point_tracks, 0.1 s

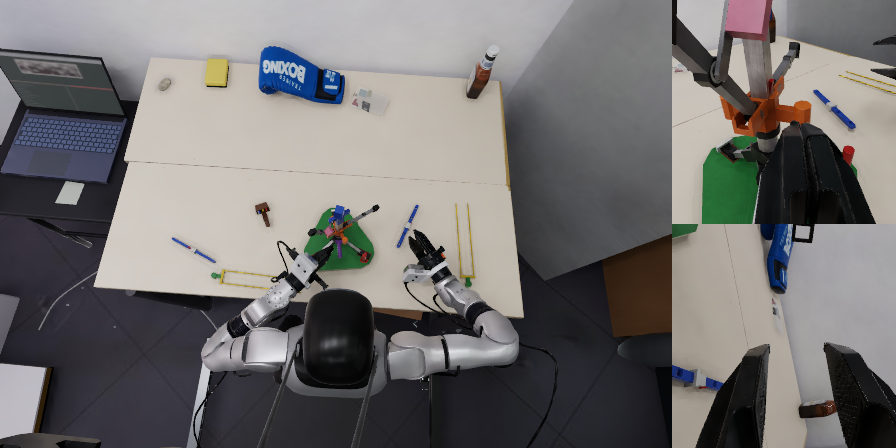R 204 33 1001, -49 -79 36, 21 -51 -84, 31. L -15 65 964, 70 -63 33, 71 67 -22, 0. Camera 1079, 1 -33 -94
0: (441.4, 275.5, 0.958)
1: (410.5, 241.4, 1.022)
2: (418.0, 232.0, 0.980)
10: (294.8, 282.7, 0.923)
11: (332.7, 252.7, 0.961)
12: (327.0, 247.3, 0.966)

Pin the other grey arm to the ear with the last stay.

0: (445.2, 280.7, 0.958)
1: (417.6, 246.0, 1.032)
2: (427.4, 235.4, 0.993)
10: (294.8, 282.6, 0.923)
11: (332.7, 252.7, 0.962)
12: (327.0, 247.3, 0.966)
